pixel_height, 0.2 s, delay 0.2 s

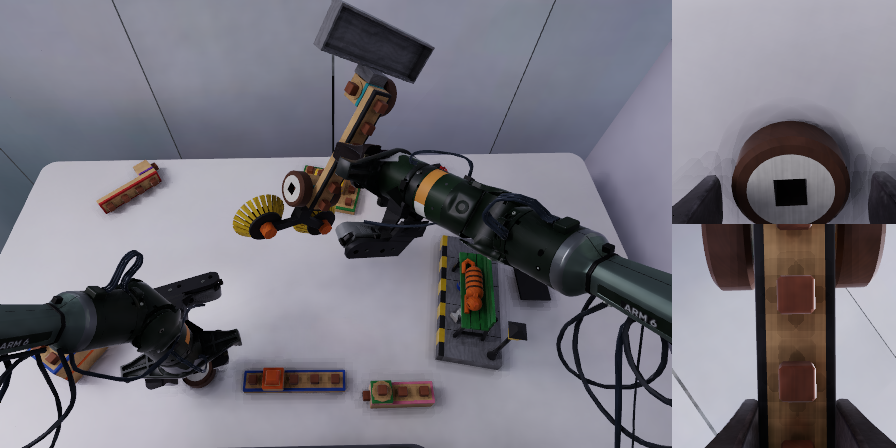R 22 421 390, -63 30 72, -72 -57 -40, 31. L -217 676 178, 1 100 0, 95 0 32, 66. Camera 704, 0 83 55, 100 0 0

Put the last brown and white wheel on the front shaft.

R352155283500500500469 L198369017501499501501
